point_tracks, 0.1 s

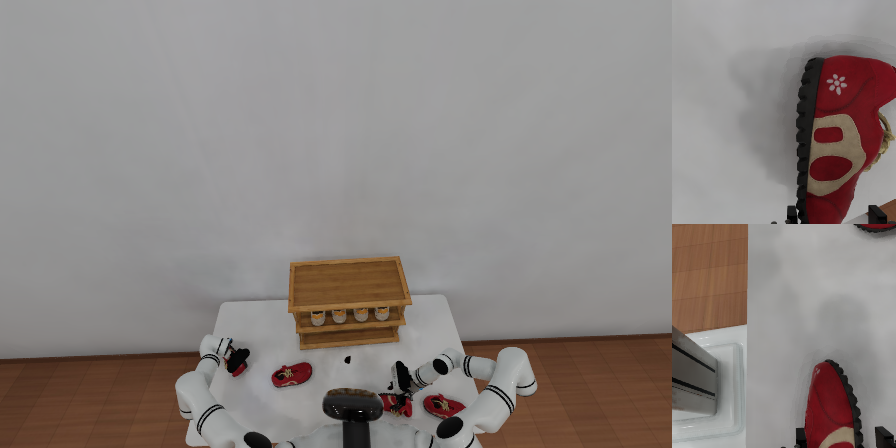R 216 664 1121, -41 70 59, -3 -65 76, 61. L -492 542 1274, -28 39 87, -62 62 -48, 62. Camera 1366, -1 -70 -72
0: (409.7, 385.6, 1.050)
1: (394.3, 409.3, 1.090)
2: (390.6, 385.9, 1.152)
10: (221.4, 347.9, 1.169)
11: (215.4, 356.4, 1.254)
12: (230.4, 340.8, 1.293)

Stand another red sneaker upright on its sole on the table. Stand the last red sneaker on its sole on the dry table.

0: (402.5, 387.1, 1.058)
1: (387.3, 410.4, 1.098)
2: (383.7, 386.9, 1.159)
10: (222.0, 348.7, 1.180)
11: (216.0, 357.4, 1.265)
12: (230.9, 341.8, 1.305)
